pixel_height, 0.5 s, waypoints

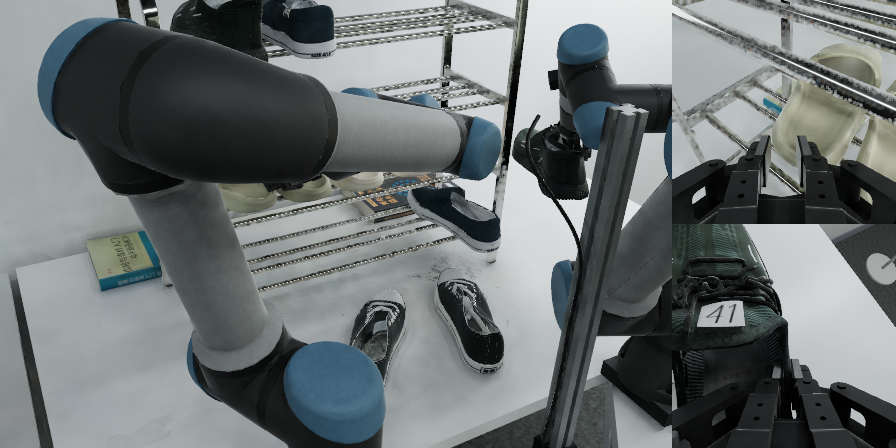R 469 513 1195, 29 83 47, 96 -26 -14, 5. L -94 495 1030, -80 50 34, 39 -1 92, 20. Camera 787, 0 49 87, 100 0 0

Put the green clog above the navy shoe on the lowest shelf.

R582152274500500500495 L247194255500499502507
